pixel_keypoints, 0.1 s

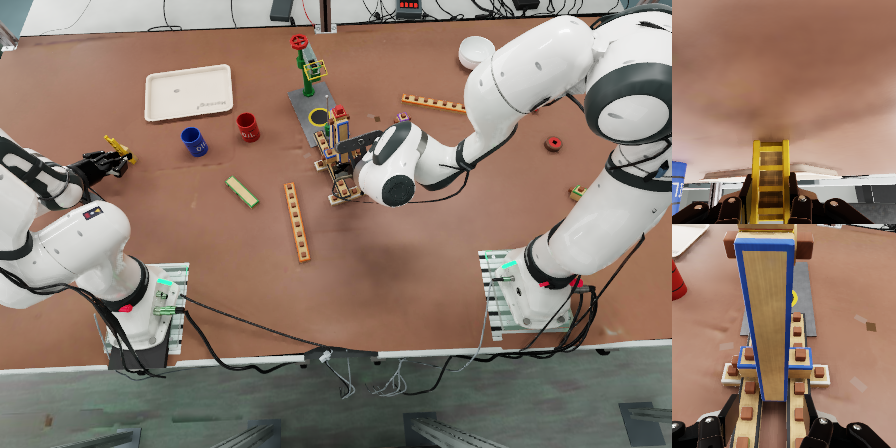R 39 -178 1071, -25 -33 91, 93 -33 13, 58. L -662 -216 1171, 37 -53 76, -91 -38 17, 32. Camera 1030, -1 -39 -92

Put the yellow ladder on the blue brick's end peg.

R526420500502413501525402500 L257421497287395495292399500
